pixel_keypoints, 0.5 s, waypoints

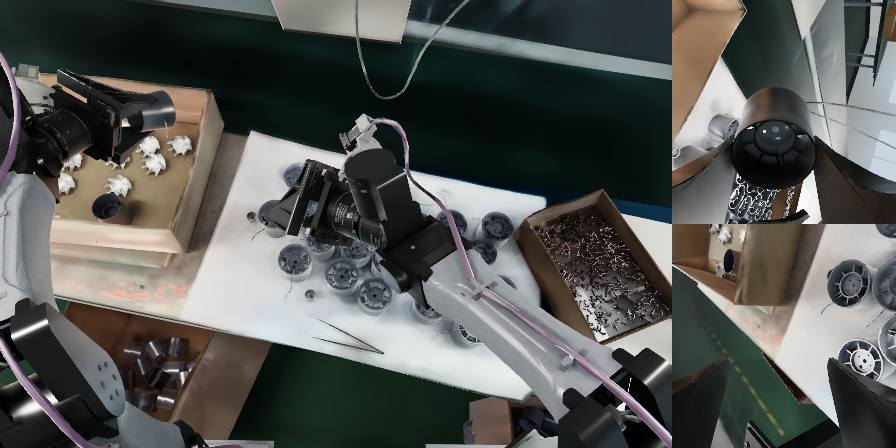R -64 -11 698, -68 -30 67, 65 16 74, 74. L -282 -160 699, 33 -56 76, 36 -67 -65, 53. Camera 814, 0 -41 -91

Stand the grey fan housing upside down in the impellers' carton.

R461601515437542607493555515 L186379527243344583215372525
